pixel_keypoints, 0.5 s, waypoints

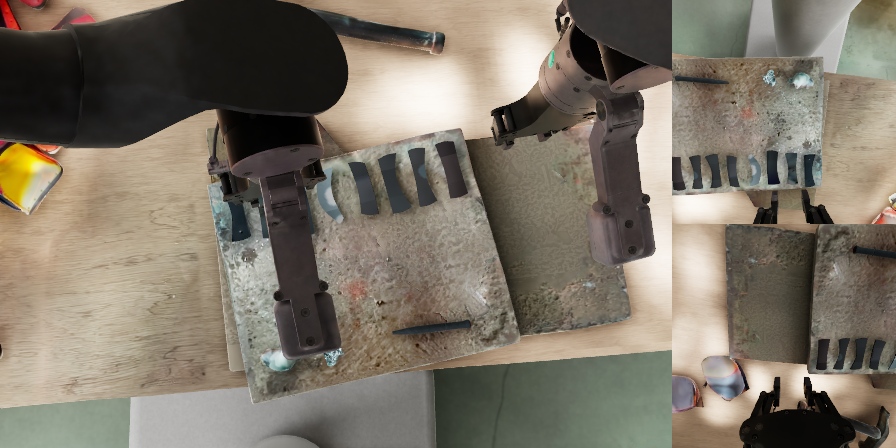R 179 -86 779, -5 19 98, -97 22 -10, 29. L -58 -31 760, -6 19 98, -97 22 -10, 30. Camera 857, 6 -19 -98

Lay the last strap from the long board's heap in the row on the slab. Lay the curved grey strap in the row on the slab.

R731298500716355500662373500 L426396488401460490459441490
